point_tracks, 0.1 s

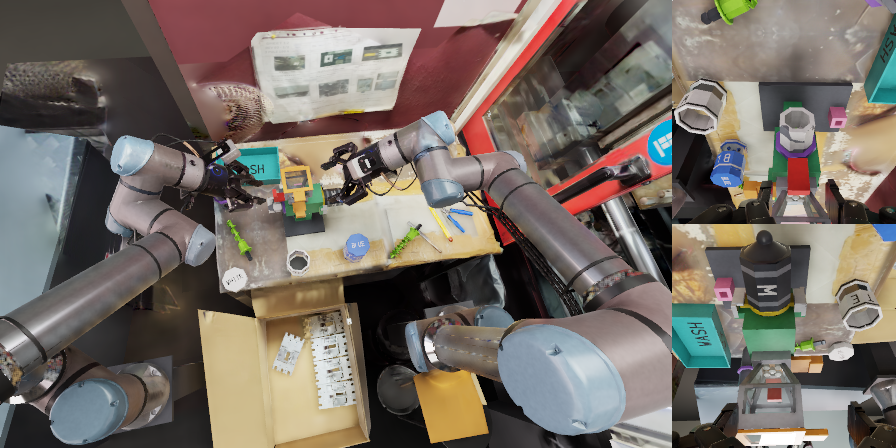R -27 -101 810, -82 32 47, 17 93 -34, 88. L -200 -83 826, 62 14 77, -18 -93 32, 45. Camera 982, 10 -34 -94
0: (365.8, 165.2, 0.753)
1: (322.1, 166.3, 0.828)
2: (328.6, 203.4, 0.792)
10: (217.5, 180.6, 0.733)
11: (258.0, 180.9, 0.836)
12: (260.6, 203.4, 0.815)

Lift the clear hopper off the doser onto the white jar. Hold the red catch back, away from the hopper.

0: (363.4, 158.8, 0.759)
1: (317.9, 159.0, 0.826)
2: (325.0, 196.2, 0.791)
10: (218.3, 180.9, 0.733)
11: (258.7, 181.0, 0.836)
12: (261.4, 203.5, 0.816)
